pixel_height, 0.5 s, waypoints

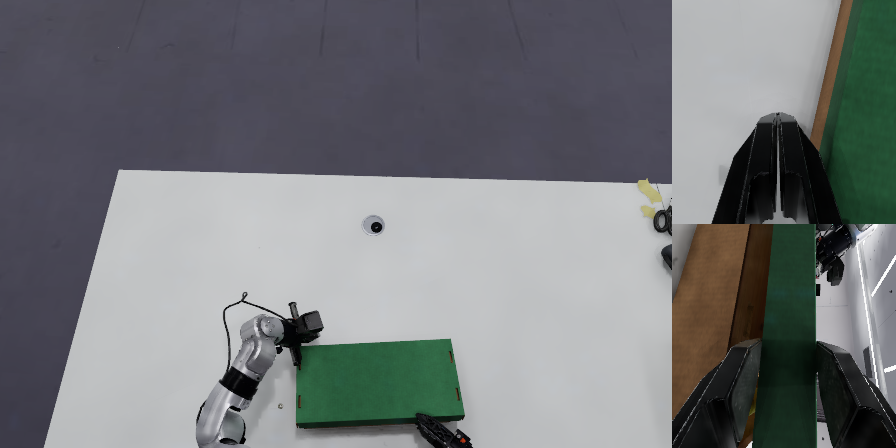R 143 1042 98, -75 13 65, -2 -98 17, 33. L -61 1077 274, 56 81 16, 30 -1 -95, 0. Camera 1137, -2 89 45, 100 2 0

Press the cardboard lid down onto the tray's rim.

R420423084501501501513 L318341059501501502500
